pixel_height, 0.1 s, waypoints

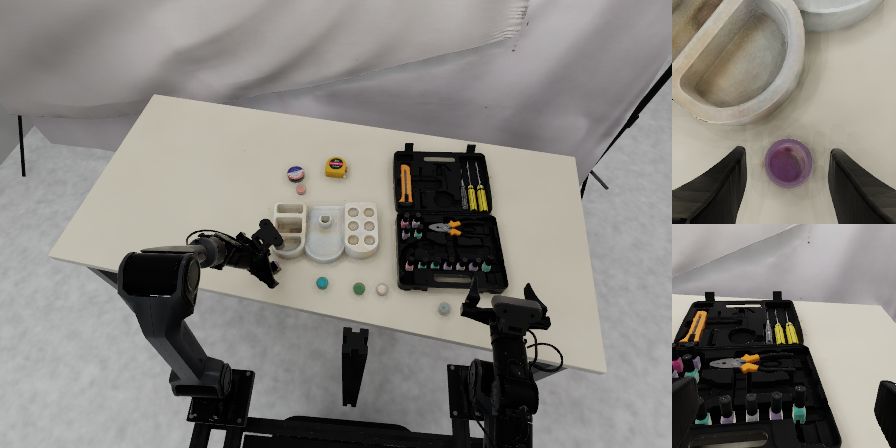R 328 774 308, 18 23 96, 98 -2 -19, 100. L -182 922 437, 33 90 29, 58 5 -81, 45. Camera 962, -1 86 51, 100 2 0

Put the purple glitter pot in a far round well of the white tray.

L272265028496501500499
